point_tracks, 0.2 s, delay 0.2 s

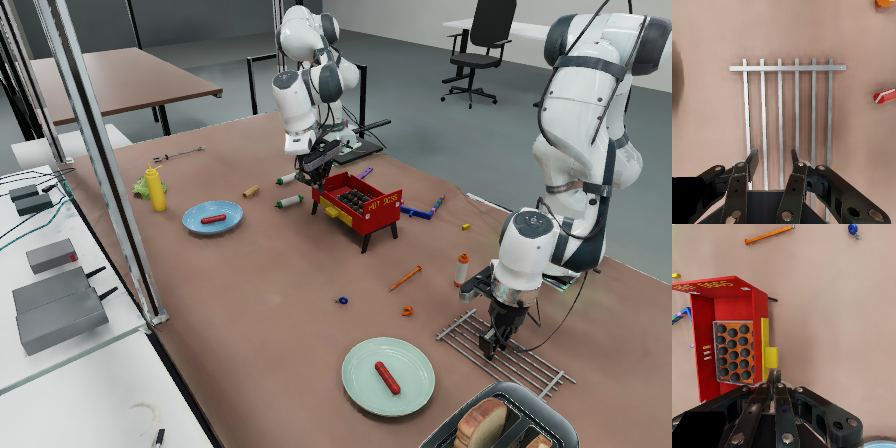R -49 -108 1287, 22 72 66, -78 53 -32, 1. L 365 288 971, 1 83 56, 77 -36 53, 41. Camera 806, 0 -84 -55
0: (309.5, 155.3, 1.208)
1: (322.4, 186.6, 1.290)
2: (317.0, 190.0, 1.283)
10: (507.5, 312.7, 0.904)
11: (503.6, 343.4, 0.987)
12: (488.3, 357.4, 0.955)

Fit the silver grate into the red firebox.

0: (309.5, 155.3, 1.208)
1: (322.3, 186.7, 1.290)
2: (317.0, 190.0, 1.284)
10: (507.0, 314.8, 0.904)
11: (503.0, 346.1, 0.986)
12: (487.9, 359.8, 0.954)
